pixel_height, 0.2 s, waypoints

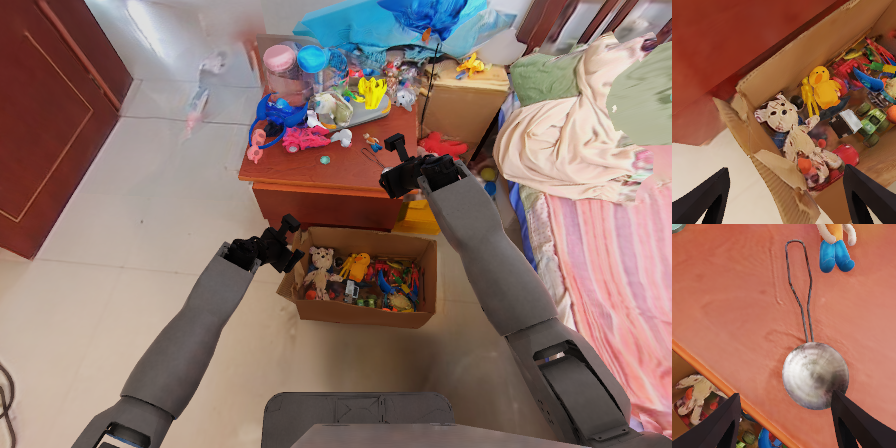R 145 713 522, -34 77 54, 84 0 54, 56. L -121 846 382, 44 77 46, 72 0 -69, 71. Base. Camera 1244, 0 88 47, 100 0 0

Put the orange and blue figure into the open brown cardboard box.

R388167551499493500503 L287247403500500500501 B500500500
